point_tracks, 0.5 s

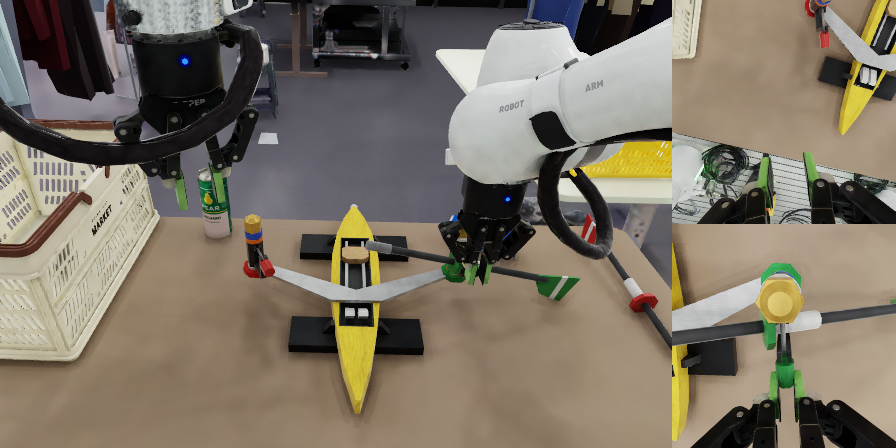R 205 71 744, -1 83 56, 100 -3 7, 16. L -146 -34 541, -2 83 56, 92 -20 32, 31. Camera 585, 2 -83 -56
0: (492.2, 202.8, 0.677)
1: (464.9, 273.4, 0.743)
2: (488.7, 272.4, 0.746)
10: (181.5, 79.7, 0.474)
11: (222.6, 187.3, 0.550)
12: (173.9, 195.8, 0.533)

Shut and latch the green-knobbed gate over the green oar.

0: (490.8, 205.1, 0.682)
1: (458.4, 275.6, 0.747)
2: (493.2, 274.2, 0.750)
10: (181.5, 79.7, 0.474)
11: (222.6, 187.3, 0.550)
12: (173.8, 195.8, 0.533)
